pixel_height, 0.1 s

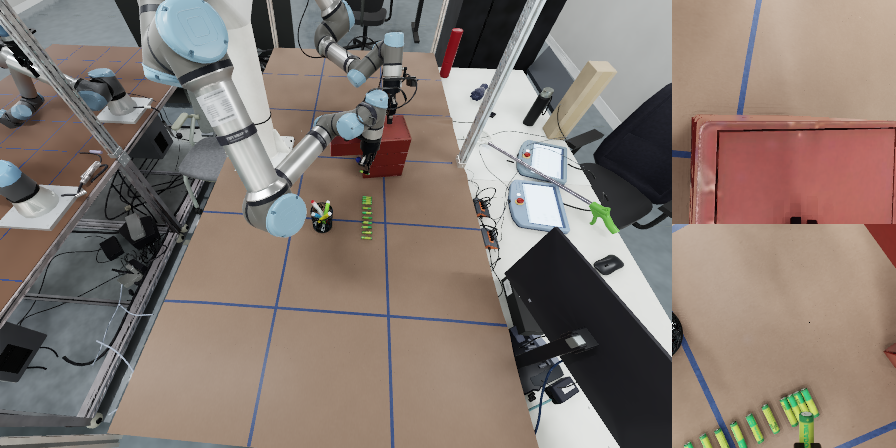R 122 833 857, -2 100 -4, 50 4 87, 8. L 236 777 1108, 3 90 -43, 9 -43 -90, 8. Camera 1009, 0 82 58, 100 0 0

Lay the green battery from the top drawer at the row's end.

R372199111502477497492 L390121232500500500499
